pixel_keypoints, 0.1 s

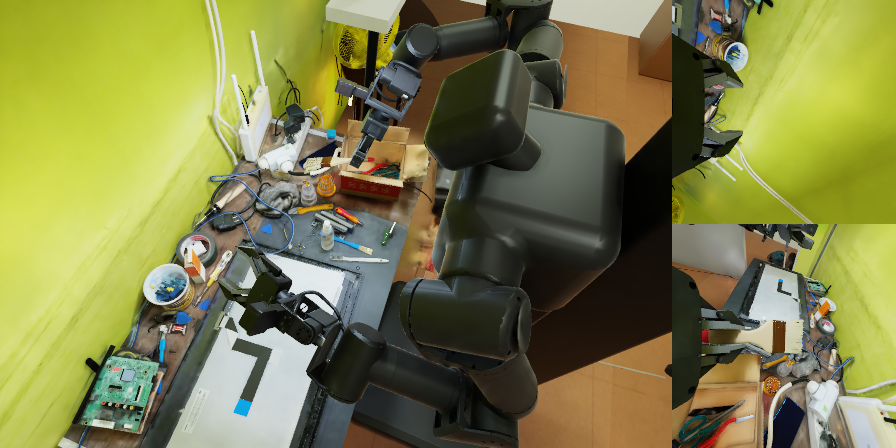R 52 -163 1012, -43 77 47, 9 -48 87, 23. L -204 81 787, -79 -51 33, 49 -86 -16, 68. Camera 1009, 0 -52 -85

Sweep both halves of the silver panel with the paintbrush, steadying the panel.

R536350493515416501516412482 L448601510411527516397579522
